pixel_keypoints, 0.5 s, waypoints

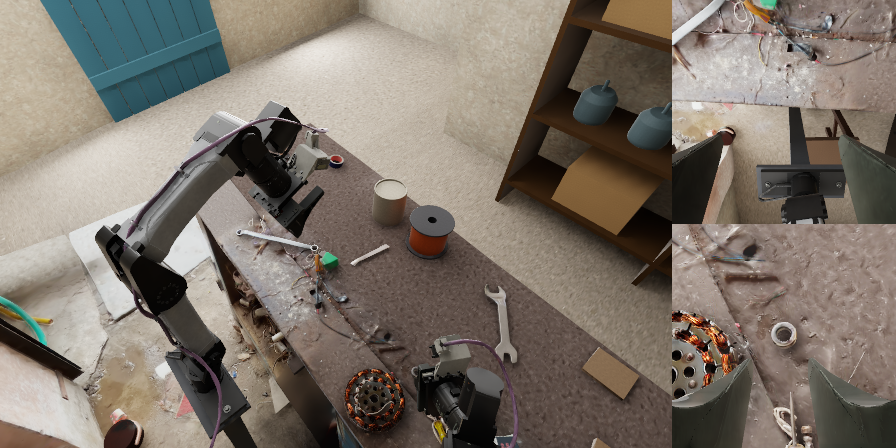R 189 323 787, -18 -28 94, 98 -10 16, 41. L -104 -11 788, 34 41 84, 64 55 -53, 87. Camera 845, 0 -70 -72

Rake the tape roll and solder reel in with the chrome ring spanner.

R648832350595750367630739369 L421450500466514500437472500
